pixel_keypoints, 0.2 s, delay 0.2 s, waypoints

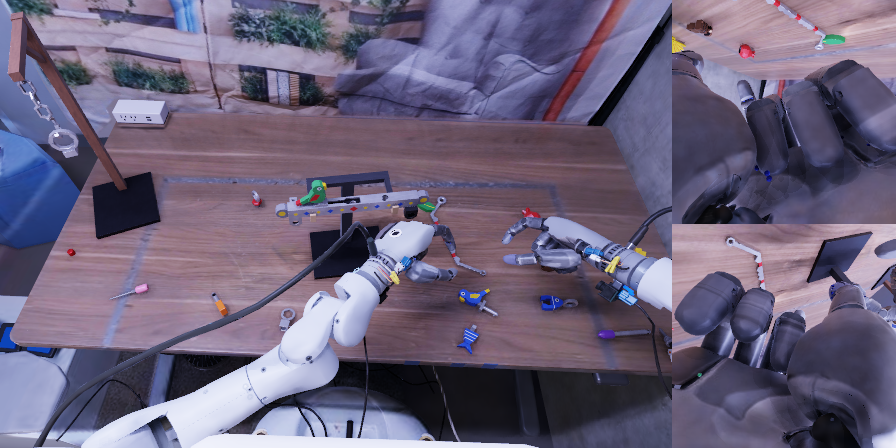R 328 50 820, -75 37 55, -23 63 -74, 38, tips -52 -140 241, -48 -186 240, -19 -135 143, 4 -133 146, 21 -137 140. L 219 68 830, 59 40 71, 4 -89 46, 39, tips -83 142 217, -83 190 218, -35 141 113, -14 141 110, 7 145 107. Camera 881, 0 -58 -81

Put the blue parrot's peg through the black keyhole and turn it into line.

R738505500671524503673557498t501499500i500501500r500500500 L594532553617548548619592544t500501500i500500500l500500500
